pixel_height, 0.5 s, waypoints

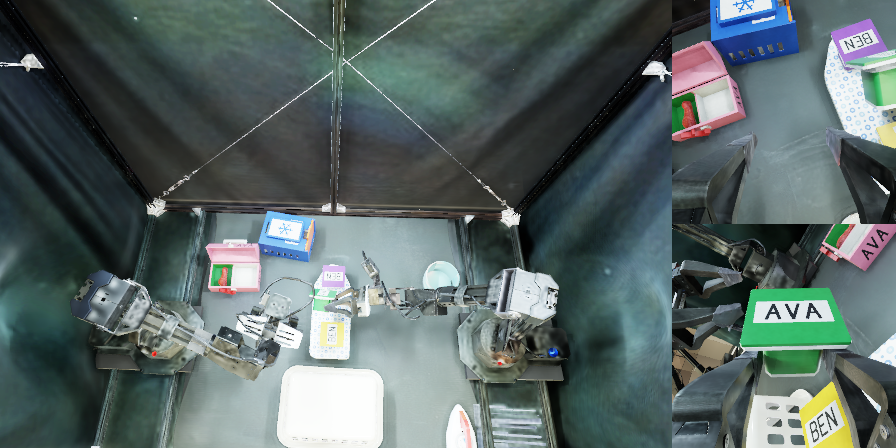R 6 1095 290, -99 16 -1, 13 84 52, 44. L -123 1053 264, 11 68 73, 95 14 -27, 55. Camera 1255, 2 90 43, 100 -2 0

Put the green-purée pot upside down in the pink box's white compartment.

R324304192466504505485 L296321240522493471501
